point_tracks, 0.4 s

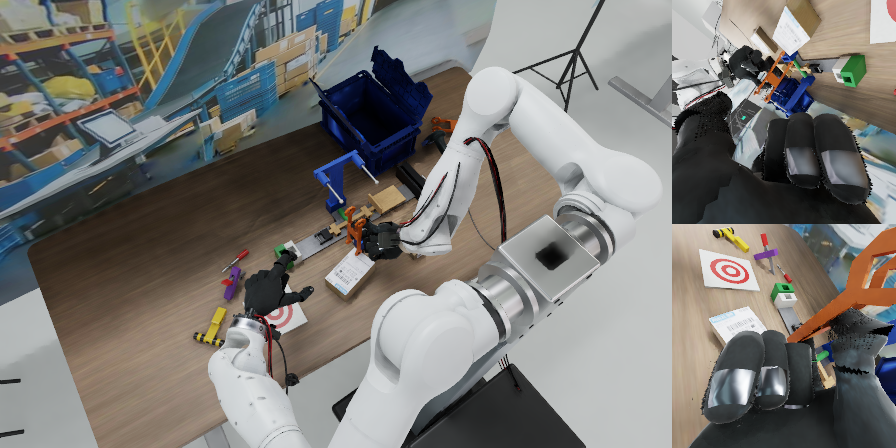R 46 17 1219, -89 -39 24, 4 -58 -81, 25, tips -12 -120 191, -10 -164 191, -19 -128 102, 4 -122 105, 16 -120 95. L -87 122 1068, 84 -20 51, -43 -81 40, 67, tips -39 94 196, -37 180 201, -21 118 118, -1 114 120, 10 115 110. Camera 1187, 0 -53 -85
0: (396.6, 249.7, 1.191)
1: (353.3, 235.6, 1.237)
2: (354.6, 225.7, 1.201)
3: (-0.012, -0.120, 0.191)
4: (-0.010, -0.164, 0.191)
5: (-0.019, -0.128, 0.102)
6: (0.004, -0.122, 0.105)
7: (0.016, -0.120, 0.095)
10: (248.2, 292.2, 1.007)
11: (290.1, 261.7, 1.085)
12: (305.5, 294.5, 1.050)
13: (-0.039, 0.094, 0.196)
14: (-0.037, 0.180, 0.201)
15: (-0.021, 0.118, 0.118)
16: (-0.001, 0.114, 0.120)
17: (0.010, 0.115, 0.110)

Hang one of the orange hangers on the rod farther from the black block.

0: (393.2, 245.1, 1.199)
1: (350.3, 230.4, 1.240)
2: (351.1, 223.0, 1.213)
10: (248.6, 292.3, 1.008)
11: (290.4, 261.6, 1.087)
12: (306.1, 295.3, 1.050)
